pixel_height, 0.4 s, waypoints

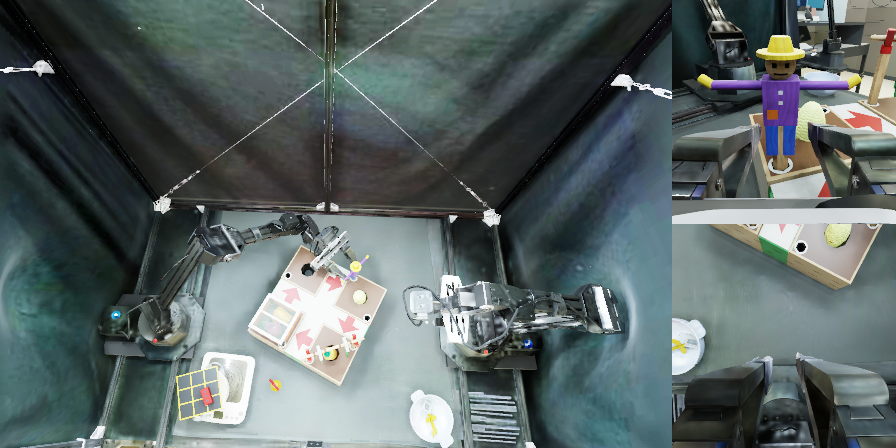R 275 959 208, -22 98 2, 3 -2 100, 17. L 79 1116 373, 70 9 -71, -71 -1 -70, 38. Camera 1244, 2 90 43, 100 -3 0

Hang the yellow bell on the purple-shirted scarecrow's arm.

R436317285500500500501 L341251200500499499506
